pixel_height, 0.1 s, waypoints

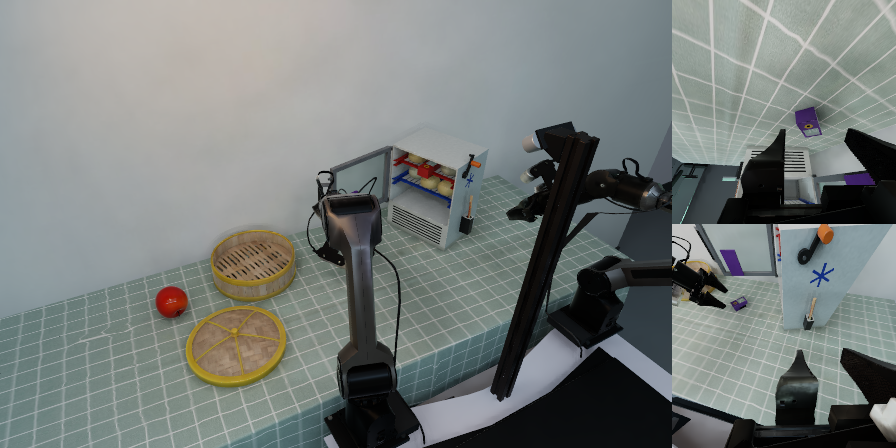R 446 640 969, -50 66 56, 74 0 67, 52. L 53 779 986, 30 86 41, -80 0 60, 81. Camera 841, 0 58 82, 100 0 0

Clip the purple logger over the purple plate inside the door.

R519209202500500500501 L357250061499501501501
